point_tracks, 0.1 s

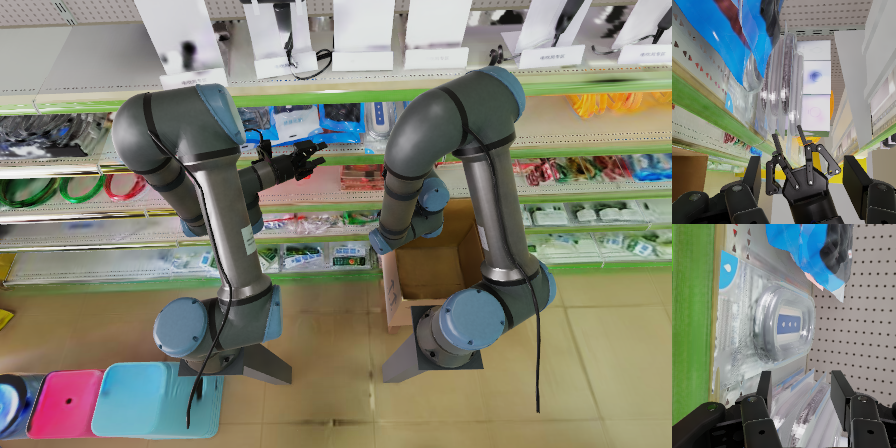R 199 -266 1112, -17 -65 74, -11 -74 -67, 42. L -39 -213 1041, 84 -41 36, 11 -53 -84, 58. Camera 953, -2 -46 -89
0: (410.9, 159.7, 1.022)
1: (398.2, 149.2, 1.132)
2: (398.4, 131.6, 1.091)
10: (287.2, 166.7, 0.998)
11: (323.9, 143.4, 1.008)
12: (321.9, 161.6, 1.074)

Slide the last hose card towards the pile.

0: (408.0, 154.9, 1.022)
1: (396.0, 146.5, 1.134)
2: (396.2, 128.3, 1.095)
10: (287.1, 166.7, 0.998)
11: (323.9, 143.5, 1.009)
12: (321.9, 161.7, 1.074)
